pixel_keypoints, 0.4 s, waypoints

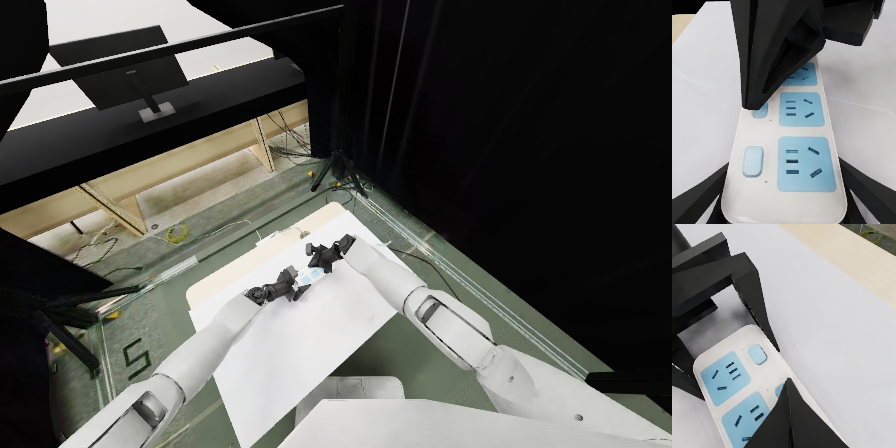R -104 172 930, -75 44 49, -4 -77 63, 0. L -132 226 924, 68 -15 72, 61 65 -45, 71. Base. Camera 903, -1 -57 -82

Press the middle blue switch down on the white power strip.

R495546495474566495474559495 L442599499471590511465577490 B500500500
